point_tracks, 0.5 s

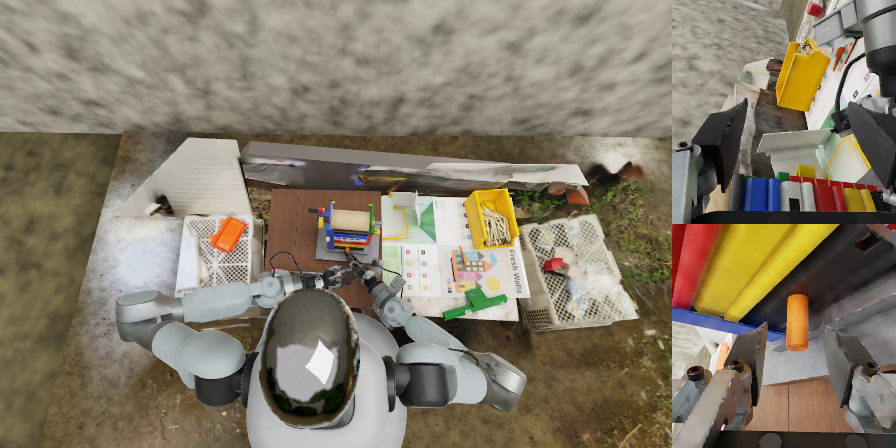R 47 117 1313, -54 -60 58, 51 31 80, 34. L 73 164 1122, 96 -18 20, -6 58 81, 63. Camera 1337, 0 -33 -94
0: (366.6, 275.9, 1.243)
1: (344.7, 252.6, 1.292)
2: (351.5, 256.0, 1.335)
10: (322.9, 281.4, 1.098)
11: (356.8, 279.4, 1.155)
12: (359.7, 267.8, 1.088)

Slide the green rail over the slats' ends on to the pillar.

0: (375.7, 286.5, 1.213)
1: (352.9, 262.4, 1.262)
2: (359.6, 265.5, 1.305)
10: (322.8, 281.3, 1.098)
11: (356.7, 279.4, 1.156)
12: (359.7, 267.7, 1.087)
